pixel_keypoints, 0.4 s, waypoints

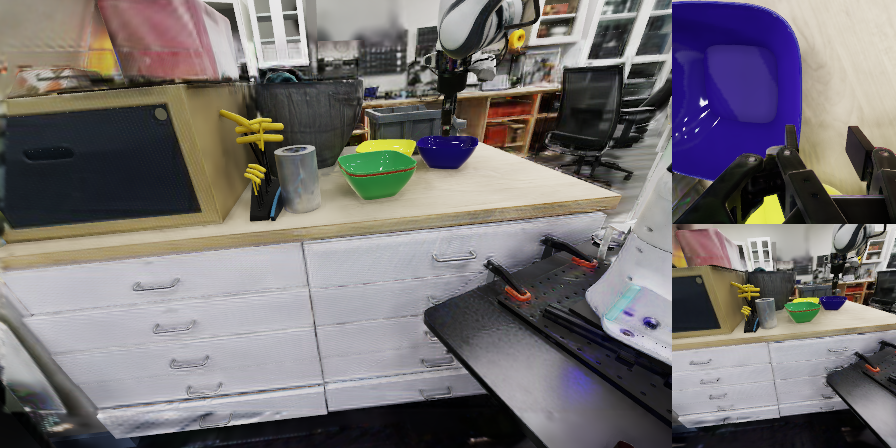R 337 -287 823, 18 73 66, -39 67 -63, 40. Camera 308, -8 -88 -47

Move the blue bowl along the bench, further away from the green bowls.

R613303522610358518609369527
